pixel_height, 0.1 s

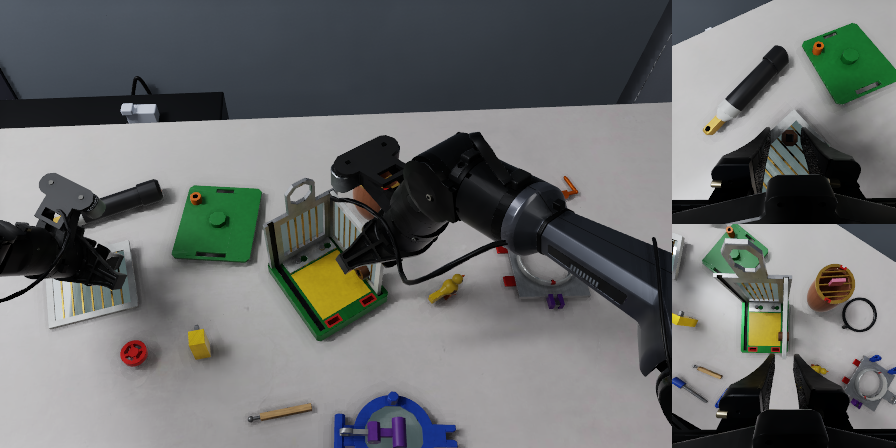R 60 580 388, -20 93 30, 83 0 55, 25. L -329 687 445, 20 82 54, 89 8 -45, 39. Camera 719, 0 81 59, 100 0 0

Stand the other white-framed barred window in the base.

R386245139500500500501 L103254032500502500499
